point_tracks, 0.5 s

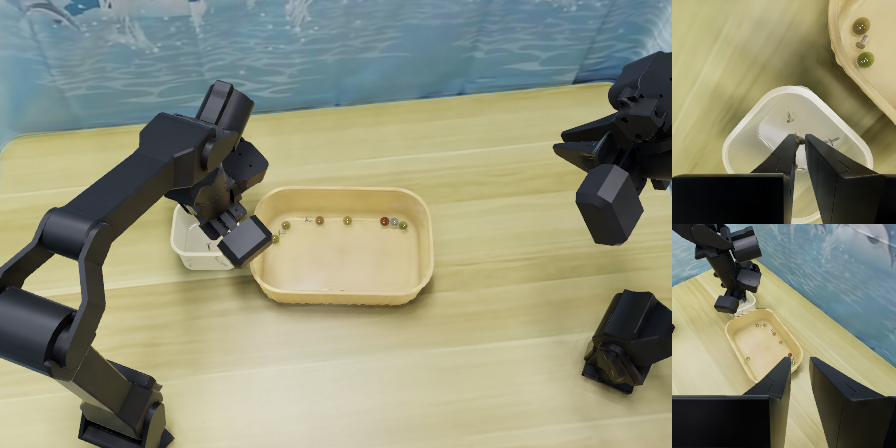R 219 -75 675, -65 -11 76, 57 -73 38, 13. L -164 -7 983, -4 30 95, 66 72 -20, 5. Camera 935, -1 -47 -88
0: (701.6, 148.4, 0.585)
1: (562.0, 156.4, 0.669)
2: (577.6, 132.3, 0.682)
10: (203.6, 188.4, 0.868)
11: (221.3, 225.3, 0.980)
12: (209.6, 212.0, 0.985)

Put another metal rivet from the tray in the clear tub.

0: (693.2, 145.4, 0.588)
1: (555.9, 156.0, 0.673)
2: (572.3, 131.3, 0.686)
10: (198.3, 194.8, 0.892)
11: (215.5, 229.5, 1.004)
12: (206.7, 218.3, 1.008)
